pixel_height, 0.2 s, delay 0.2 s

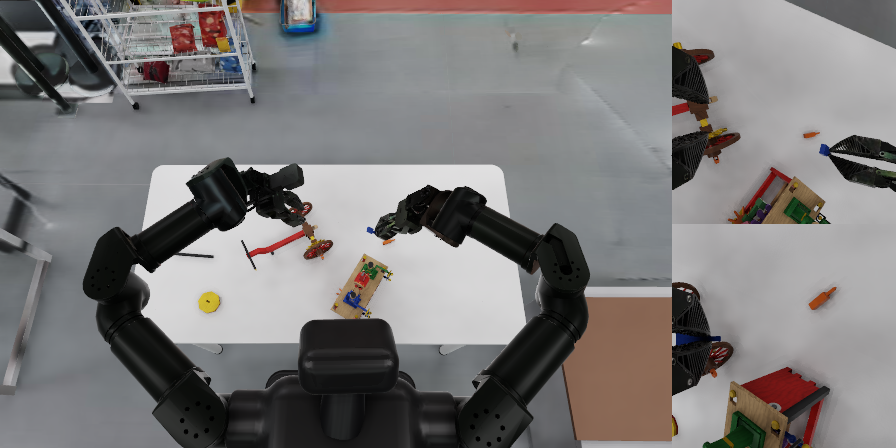R 106 1189 455, -54 84 1, -20 -11 -97, 4. L -106 1118 480, 49 87 8, 17 0 -99, 26. Camera 1346, -1 93 37, 100 1 0

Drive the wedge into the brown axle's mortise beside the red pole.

R365221182507482527496 L301214227500500500501
